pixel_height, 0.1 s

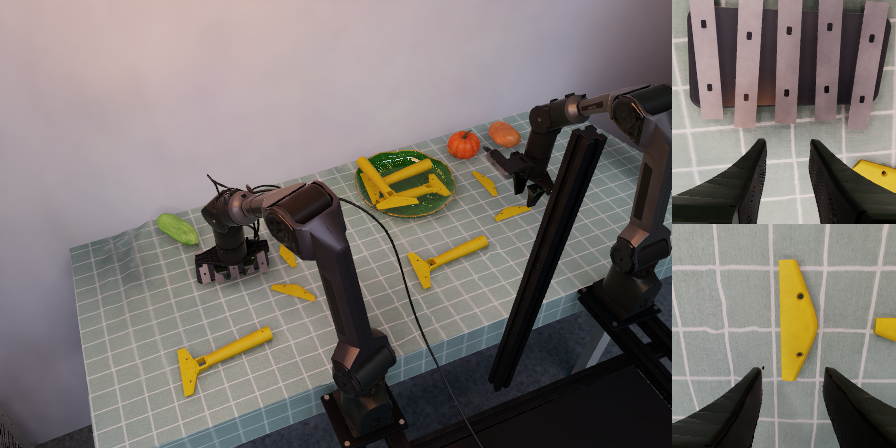R 446 969 1051, 0 100 -2, -40 2 92, 40. L -213 967 818, -5 98 18, 96 -1 29, 28. Camera 1016, 0 71 70, 100 0 0

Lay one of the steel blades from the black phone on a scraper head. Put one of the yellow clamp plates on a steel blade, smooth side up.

R525196047501500500501 L235271050500500501499
